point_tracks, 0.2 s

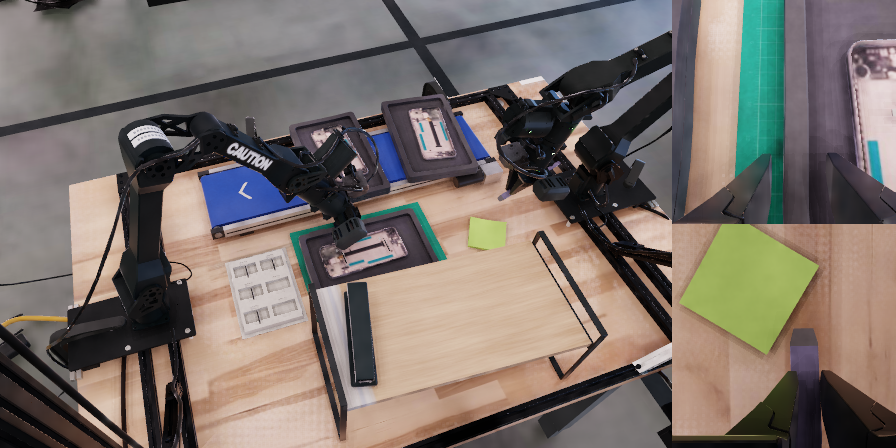R 357 -72 1051, -23 64 74, -32 -77 56, 9. L 42 -9 1072, 55 36 76, 29 77 -57, 23. Camera 894, 0 -60 -80
0: (544.7, 143.7, 0.963)
1: (516.9, 193.6, 1.043)
2: (509.5, 183.0, 1.059)
10: (323.5, 196.4, 0.982)
11: (359.7, 227.7, 1.060)
12: (353.2, 212.0, 1.085)

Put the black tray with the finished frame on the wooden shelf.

0: (544.7, 143.8, 0.963)
1: (515.8, 192.0, 1.045)
2: (510.7, 184.8, 1.057)
10: (323.6, 198.0, 0.985)
11: (359.7, 229.3, 1.063)
12: (353.2, 213.2, 1.089)
